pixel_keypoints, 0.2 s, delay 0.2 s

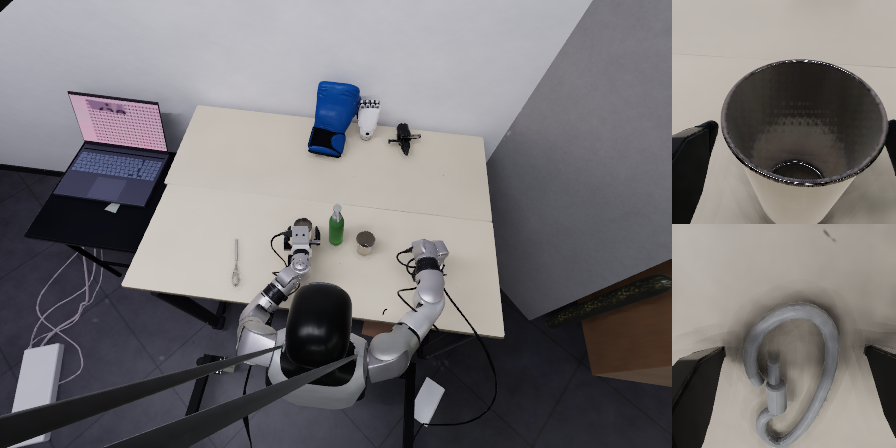R 287 169 1096, 0 52 86, 95 -26 15, 68. L -108 17 1113, -2 -69 73, 100 0 2, 81. Camera 1053, 2 -47 -88

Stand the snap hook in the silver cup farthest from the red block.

R597554501575583501601571502 L465549500484508500451508500
